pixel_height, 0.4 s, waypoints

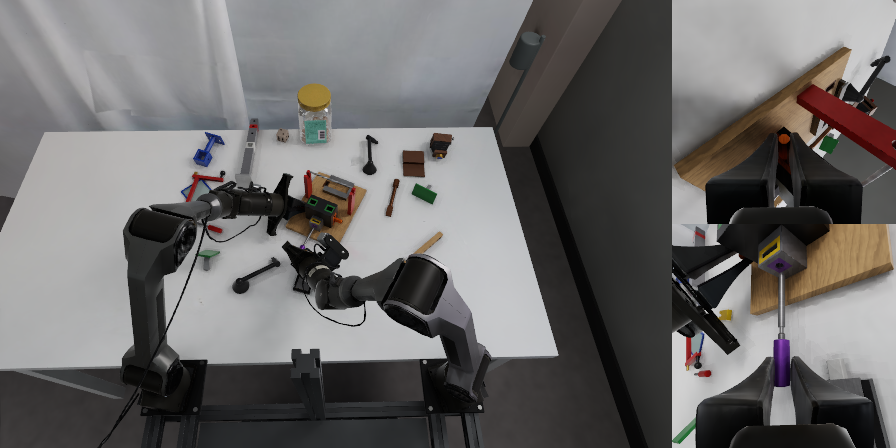R -78 913 439, -37 61 70, 62 72 -30, 13. L -85 912 582, 70 62 36, 30 -71 63, 9. Camera 951, 1 87 50, 100 -1 0

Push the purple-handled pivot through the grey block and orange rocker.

R302252041501500500487 L301206039501499502491
